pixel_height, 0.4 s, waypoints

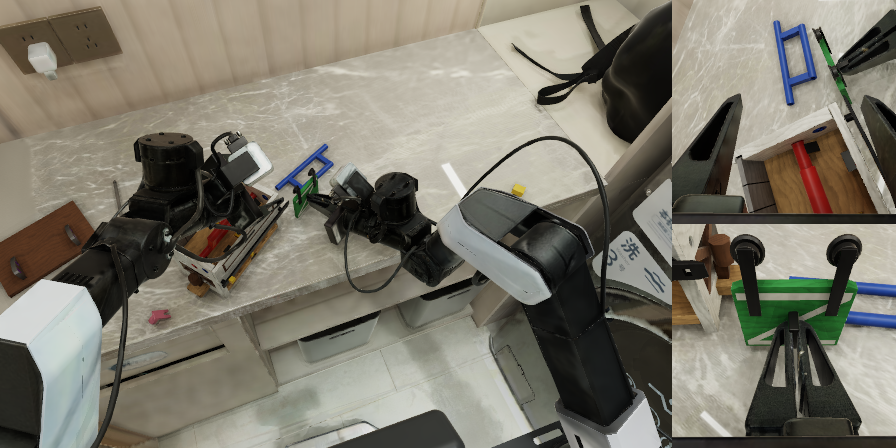R -36 638 435, -80 27 53, 55 0 83, 6. L -113 534 401, 49 52 70, 58 41 -71, 76. Camera 675, 0 85 52, 100 0 0

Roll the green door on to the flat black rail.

R311202040500494501494 L261180142500500500501
